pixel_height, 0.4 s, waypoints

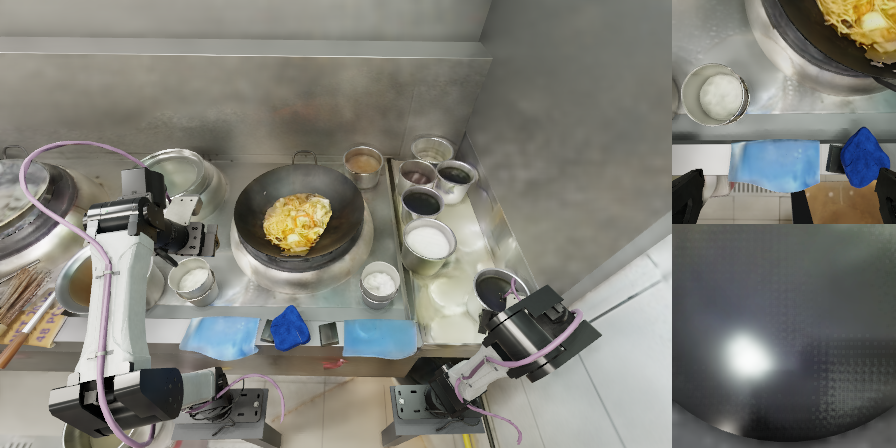R 475 842 342, 12 78 61, 98 1 -21, 87. L -316 551 398, 1 89 46, 100 -1 -1, 90. Camera 917, 0 77 64, 100 -1 0

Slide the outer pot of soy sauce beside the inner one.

R498319078502499499499 L195244366
